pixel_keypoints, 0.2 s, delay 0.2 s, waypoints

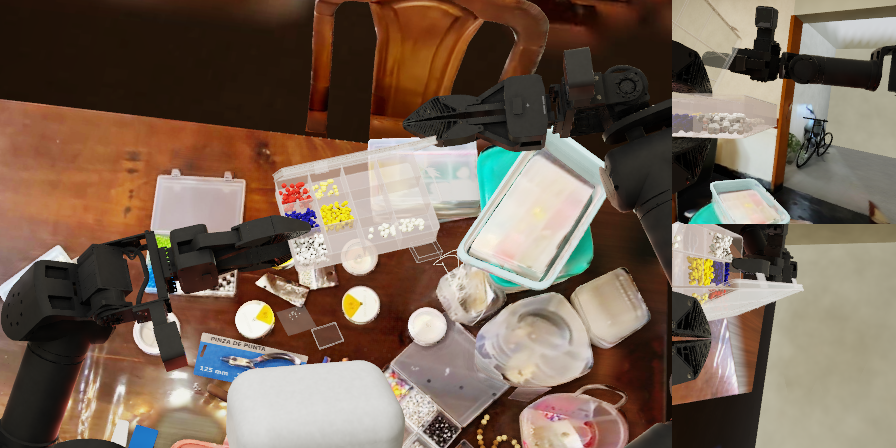R 95 -124 1182, -99 8 14, -4 -96 27, 0. L -43 14 1204, 96 -21 16, -4 46 89, 34. Camera 1565, 0 -36 -93

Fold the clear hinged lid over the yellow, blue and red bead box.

R676364505580392505578371506 L374535501466511487466499513
